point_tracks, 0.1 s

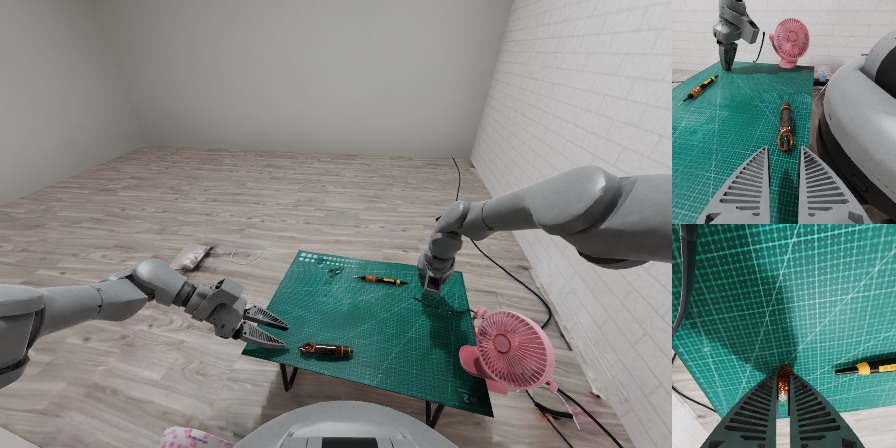R 314 207 919, 14 55 82, -93 -21 30, 13. L -143 289 704, 83 49 28, -4 54 -84, 40. Base. Camera 691, 1 -84 -54
0: (434.1, 270.4, 0.821)
1: (433.7, 286.4, 0.914)
2: (423.6, 283.7, 0.924)
10: (238.1, 317.1, 0.671)
11: (278.4, 345.9, 0.679)
12: (283.3, 325.4, 0.729)
base: (0.000, 0.000, 0.000)

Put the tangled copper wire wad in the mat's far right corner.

0: (434.9, 270.1, 0.821)
1: (433.7, 285.8, 0.915)
2: (425.3, 283.6, 0.924)
10: (238.1, 317.1, 0.671)
11: (278.3, 346.2, 0.679)
12: (283.3, 325.3, 0.730)
